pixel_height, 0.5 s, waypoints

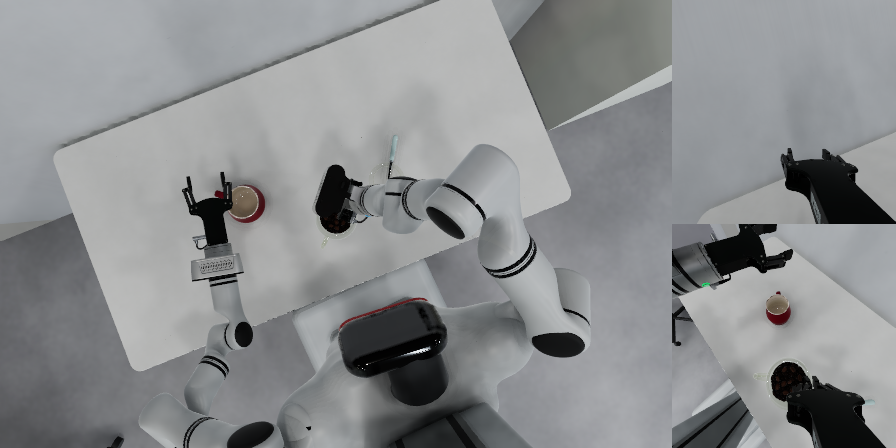R 15 1131 98, -28 96 9, 31 0 95, 8. L -272 1079 133, -21 8 98, 94 28 18, 62. Camera 1301, 0 100 4, 100 0 0

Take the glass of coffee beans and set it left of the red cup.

R312151204501501501492 L251192229448539485500
